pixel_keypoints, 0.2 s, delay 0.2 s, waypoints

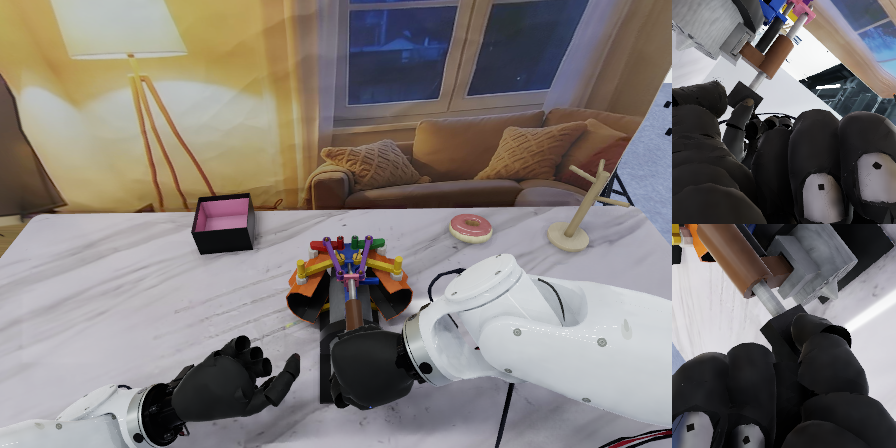R 30 198 547, 0 28 96, 100 -2 1, 10, tips -49 -119 188, -39 -136 194, -50 -116 104, -25 -109 113, -14 -106 108. L -76 198 539, 82 -3 58, 42 -66 -63, 47, tips -30 109 212, -15 158 215, -23 116 122, -2 109 119, 11 106 111. Camera 703, -2 -71 -70

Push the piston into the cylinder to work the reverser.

R526712511514703509527703508t500500500i500499500r500500500 L356747500454696498436729502t501500500i500499500
